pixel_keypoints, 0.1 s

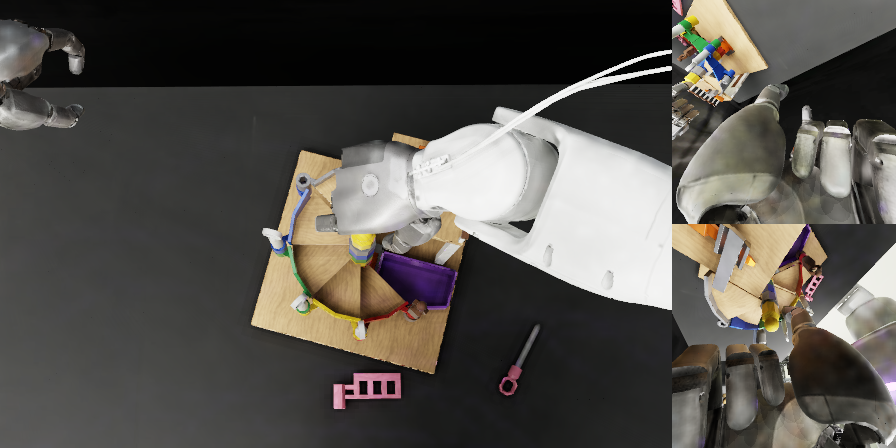R 34 5 814, 0 20 98, 93 37 -8, 42, tips -53 -68 198, -49 -120 198, -26 -77 96, -8 -80 90, 10 -86 79. L -292 -148 826, 26 17 95, -10 -98 20, 38, tips -50 72 195, -48 119 196, -25 79 99, -6 81 93, 14 87 84. Camera 1030, 0 -20 -98

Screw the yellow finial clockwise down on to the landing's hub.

R534472508502492507558526507t500499500i500500500r500500500l500500500 L164237500237262501239341499t500500500i500500500m500500500
